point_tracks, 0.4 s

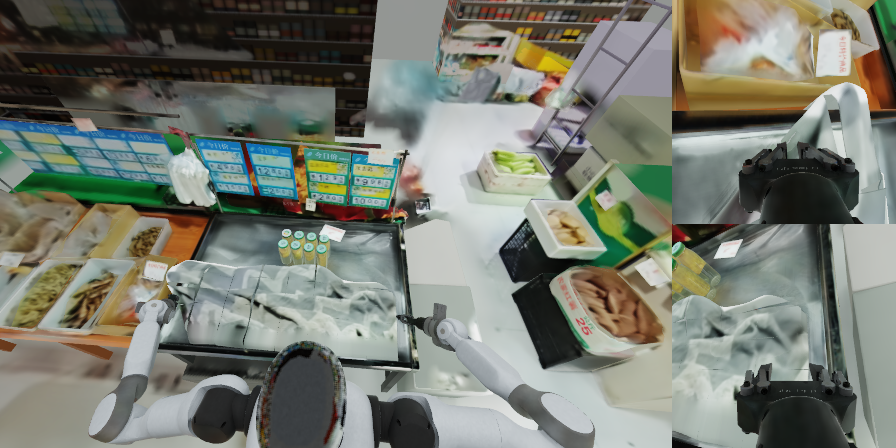R 297 416 1210, -34 14 93, 91 29 29, 56. L -764 370 1310, -27 10 96, 20 -97 16, 17. Camera 1323, 1 -63 -77
0: (419.9, 322.9, 1.099)
1: (395.7, 315.9, 1.199)
2: (410.0, 319.2, 1.221)
10: (169.4, 305.6, 1.195)
11: (178.3, 297.2, 1.313)
12: (176.0, 304.9, 1.307)

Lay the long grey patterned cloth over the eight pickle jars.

0: (419.7, 321.6, 1.109)
1: (395.6, 315.3, 1.209)
2: (409.6, 319.0, 1.230)
10: (168.3, 306.3, 1.201)
11: (177.1, 300.7, 1.318)
12: (175.9, 304.9, 1.314)
